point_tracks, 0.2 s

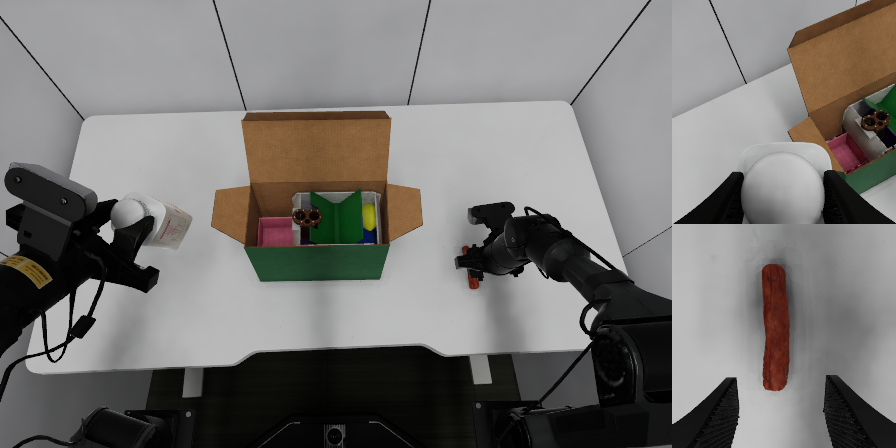R 281 81 854, 0 30 95, 100 -9 3, 44. L -241 -7 520, 24 -44 86, 90 43 -3, 39. Camera 880, 0 -42 -91
0: (507.5, 251.1, 0.740)
1: (467.6, 268.2, 0.853)
2: (501.0, 265.0, 0.855)
10: (44.0, 273.4, 0.416)
11: (150.2, 228.9, 0.519)
12: (104.9, 206.9, 0.521)

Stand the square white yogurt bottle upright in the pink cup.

0: (505.5, 245.0, 0.738)
1: (464.1, 260.2, 0.852)
2: (498.4, 257.4, 0.855)
10: (73.2, 250.2, 0.412)
11: (177.1, 211.3, 0.512)
12: (141.1, 192.7, 0.518)
